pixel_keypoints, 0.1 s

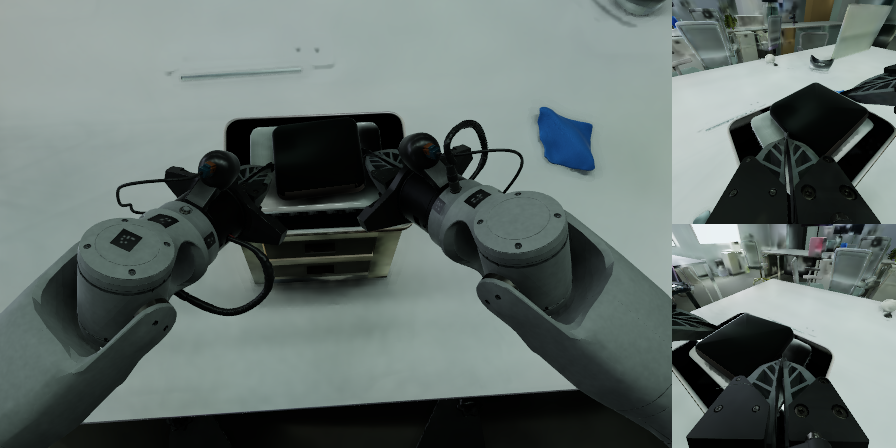R 40 -84 726, -50 -44 75, 81 -54 23, 0. L -83 -67 724, 40 -47 79, 87 46 -17, 0. Camera 879, 2 -38 -93

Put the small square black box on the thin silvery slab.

R579468489507419486520405487 L390488487457427485443415486
